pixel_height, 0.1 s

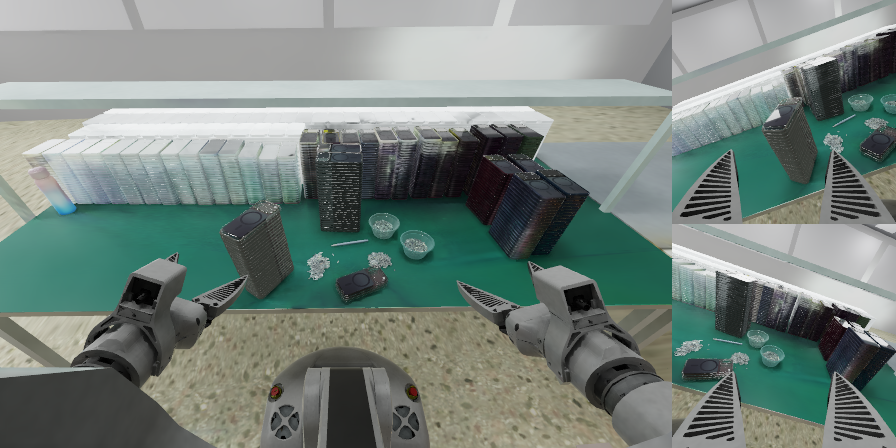R 298 396 331, 3 40 92, 95 -30 10, 119. L -234 382 337, 0 38 93, 94 32 -13, 119. Base. Camera 688, 0 63 78, 100 0 0

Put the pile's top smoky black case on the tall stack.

R496278292 L210271306500500500499 B508494500
